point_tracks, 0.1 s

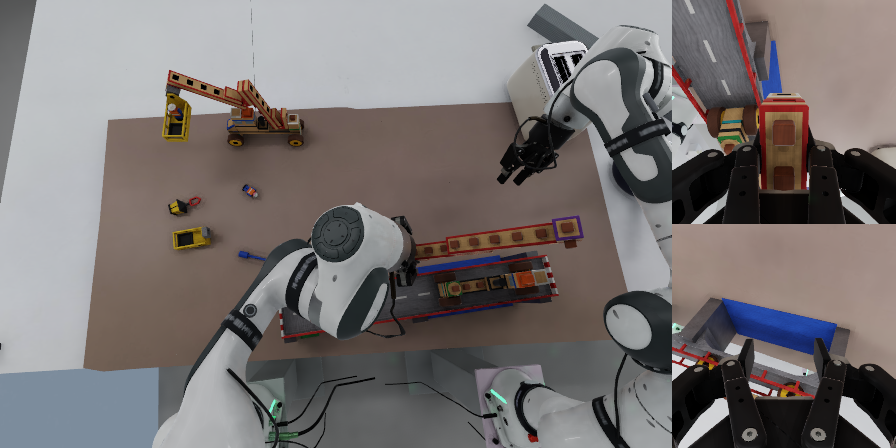R 441 -111 785, -28 69 67, 93 2 37, 56. L 165 64 666, 48 16 86, -5 -98 21, 32. Camera 934, 1 -23 -97
0: (544.9, 139.1, 0.705)
1: (499.1, 179.1, 0.771)
2: (520.7, 181.3, 0.799)
10: (395.3, 249.0, 0.563)
11: (411.5, 241.9, 0.672)
12: (414.0, 266.0, 0.661)

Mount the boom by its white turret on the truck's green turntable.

0: (545.0, 139.1, 0.705)
1: (499.1, 179.1, 0.771)
2: (520.8, 181.3, 0.799)
10: (387.5, 266.6, 0.553)
11: (420.2, 260.9, 0.641)
12: (421.8, 270.6, 0.637)
